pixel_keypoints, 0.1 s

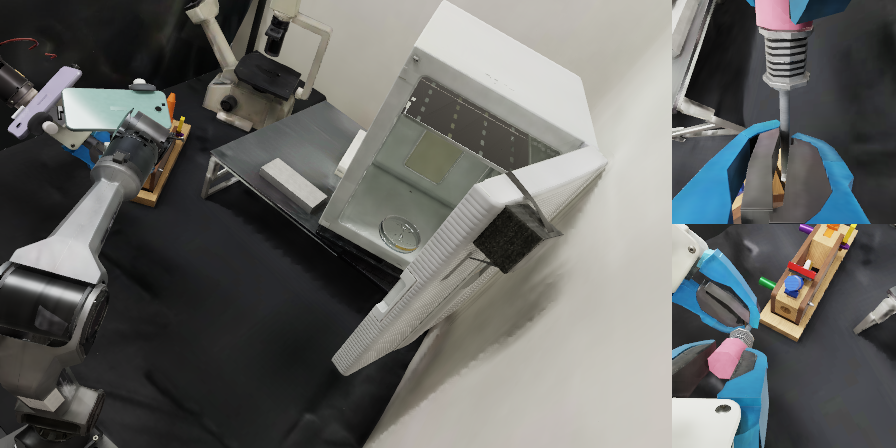R -404 -102 872, -45 -2 89, 89 -13 44, 26. L -452 -112 956, 57 60 56, -56 78 -26, 5. Camera 867, 37 -66 -66

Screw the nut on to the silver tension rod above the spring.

R294412508282417510299421503 L235360498283427498289416497
